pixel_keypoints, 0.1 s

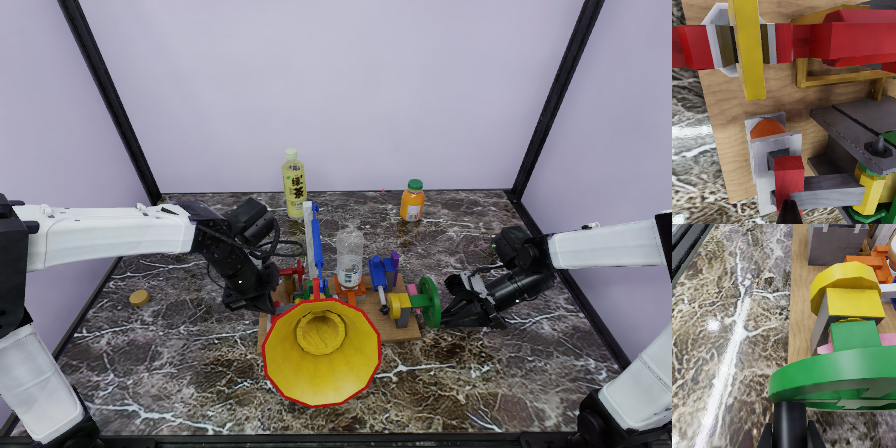R 223 187 682, -79 53 33, -12 -65 75, 18. L -129 168 687, 34 70 63, 93 -33 -15, 0. Camera 653, -1 -76 -65

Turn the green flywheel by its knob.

R671597488615647492611631477 L406574508441625508432629508
